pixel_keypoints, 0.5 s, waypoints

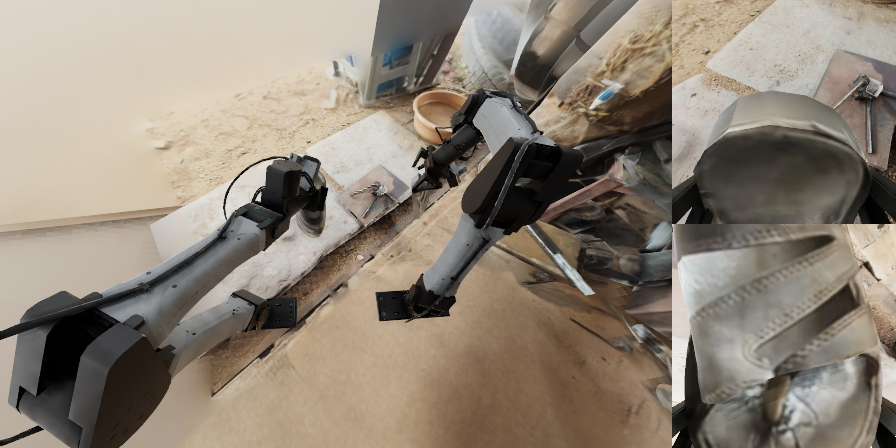R 259 -147 610, -45 43 78, -18 81 -55, 95. L -70 -112 557, 28 -46 84, 93 34 -13, 81. Camera 714, 3 -40 -92

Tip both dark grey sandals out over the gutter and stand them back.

R582378440561414446566441490 L439433508467433536448427522
